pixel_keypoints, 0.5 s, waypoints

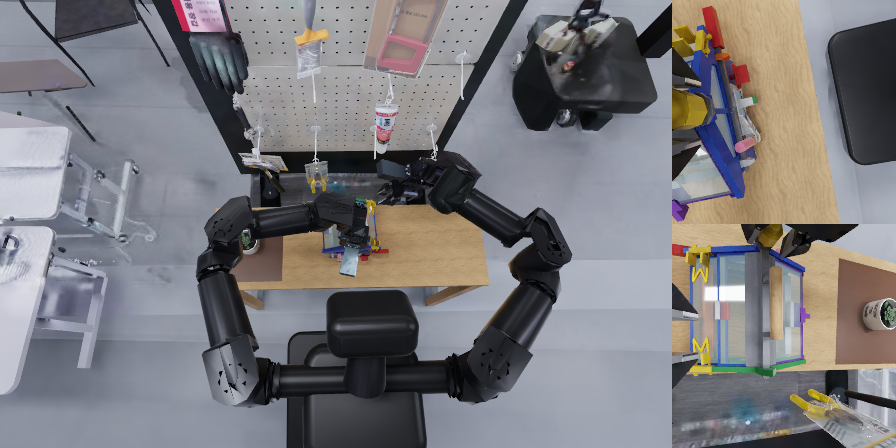R 150 -83 1127, -50 30 81, -5 -95 32, 25. L 53 63 1152, -1 32 95, -99 -16 4, 39. Camera 1354, 0 -32 -95

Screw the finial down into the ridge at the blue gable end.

R573438500548472499547449501 L519515498507538493526525503
